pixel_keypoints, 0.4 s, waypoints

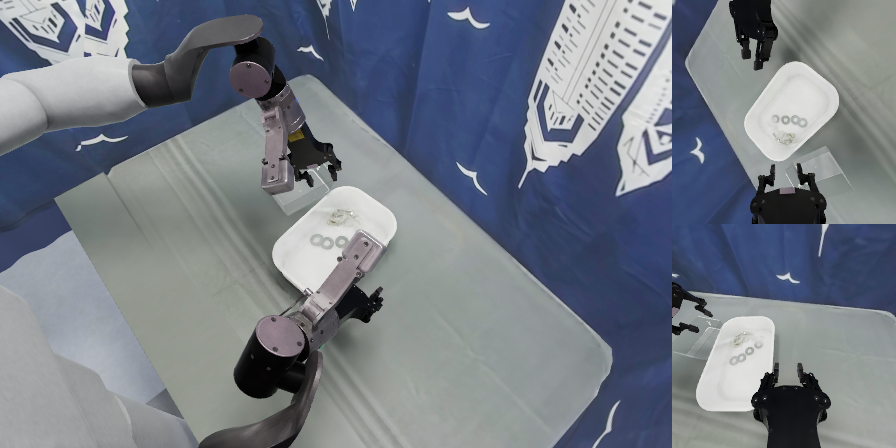R 50 104 688, 51 -20 84, 74 59 -31, 34. L -29 -92 792, 34 55 76, -94 21 27, 42. Camera 754, 0 -53 -85

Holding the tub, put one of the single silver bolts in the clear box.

R476615547503565539525592543 L504395484500447503526461500
